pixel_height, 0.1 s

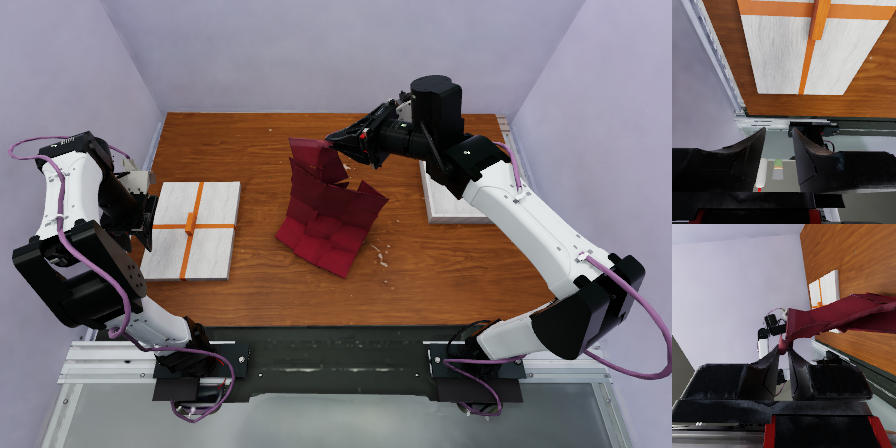R 8 481 450, -77 35 54, 28 94 -21, 12. L -420 697 339, 1 100 -2, 100 -1 2, 41. Camera 844, 1 87 49, 100 -2 0

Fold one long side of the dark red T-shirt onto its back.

R328130413518489507488 L139244147500500500499
